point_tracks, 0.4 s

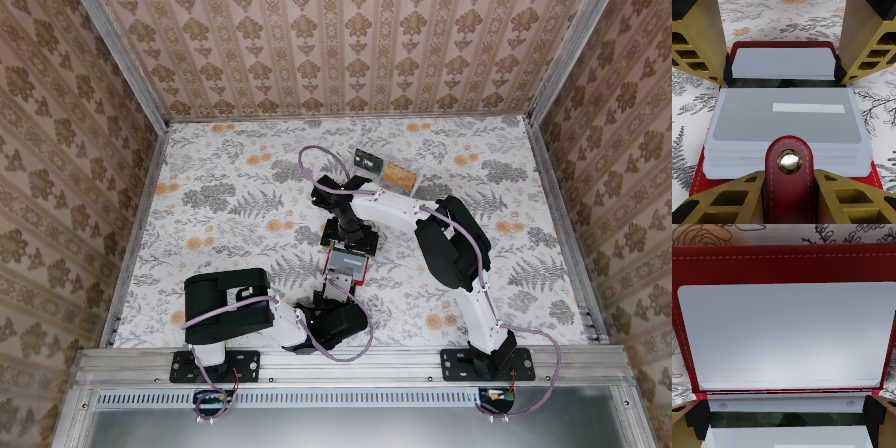R 35 61 1026, 1 49 87, 97 20 -12, 81. L 15 141 994, 23 -57 79, 97 21 -13, 21. Camera 954, -3 -49 -87
0: (350.9, 224.7, 0.922)
1: (330.4, 243.8, 1.032)
2: (369.3, 252.1, 1.020)
10: (330.5, 317.6, 0.899)
11: (350.2, 283.0, 0.991)
12: (334.2, 279.3, 0.997)

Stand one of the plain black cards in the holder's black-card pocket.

0: (350.6, 225.3, 0.922)
1: (332.5, 244.7, 1.032)
2: (367.0, 252.0, 1.021)
10: (330.5, 317.6, 0.899)
11: (346.1, 282.0, 0.993)
12: (338.2, 280.2, 0.995)
